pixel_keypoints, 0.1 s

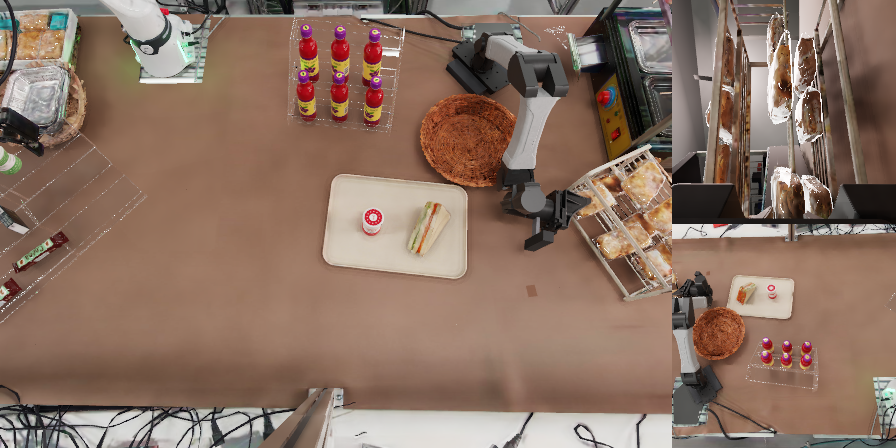R 626 -55 1023, 98 20 -2, -4 31 95, 22. Camera 1049, -1 -33 -94

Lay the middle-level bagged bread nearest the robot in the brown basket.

R699453500749464503741471496
